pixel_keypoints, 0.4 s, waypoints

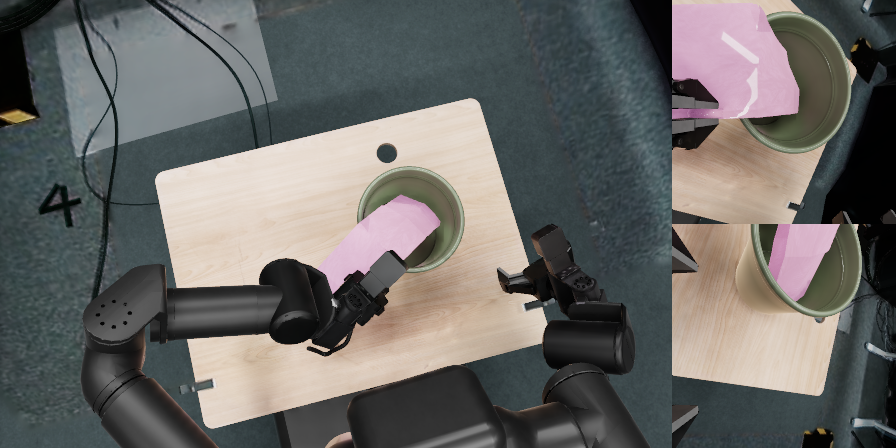R 360 61 1242, -28 -34 90, 86 -50 8, 107. L 80 111 1214, 38 -20 90, 69 71 -13, 9. Camera 1457, 0 -18 -98

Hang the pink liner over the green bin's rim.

L519620520547593515541581514
